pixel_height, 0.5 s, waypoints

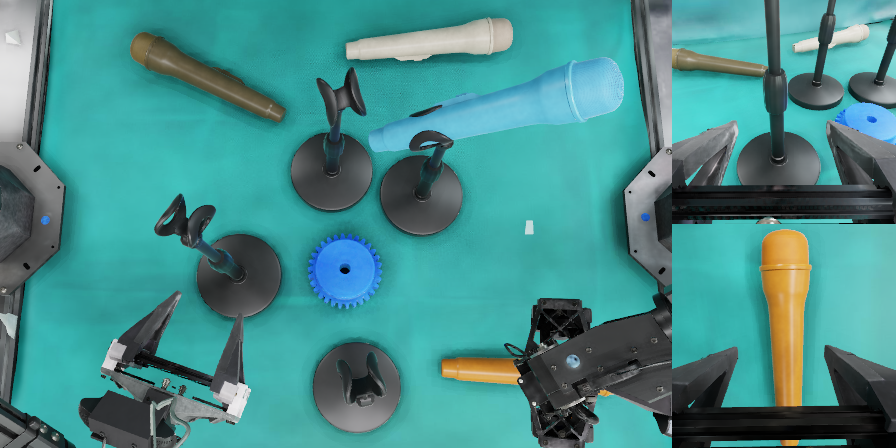R 258 715 -30, 35 94 -2, -6 1 -100, 69. L -148 665 35, 32 17 93, 95 -3 -32, 70. Camera 798, -1 98 20, 100 1 0

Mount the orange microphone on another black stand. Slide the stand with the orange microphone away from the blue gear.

R556374083500499502501 L201309128503499502501
